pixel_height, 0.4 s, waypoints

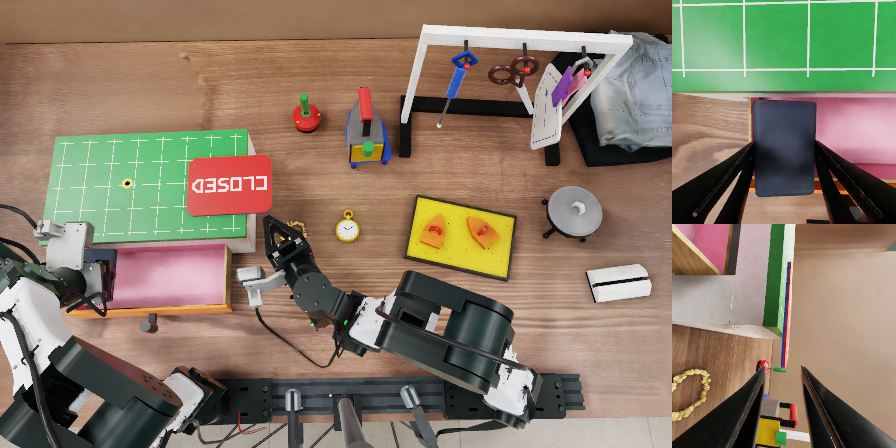R -114 788 259, -54 11 83, -6 -99 9, 35. L -418 810 178, -4 92 38, 100 2 5, 57. Camera 903, 0 95 32, 100 0 0

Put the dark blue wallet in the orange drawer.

R271227115500500500499 L107280059498500498484
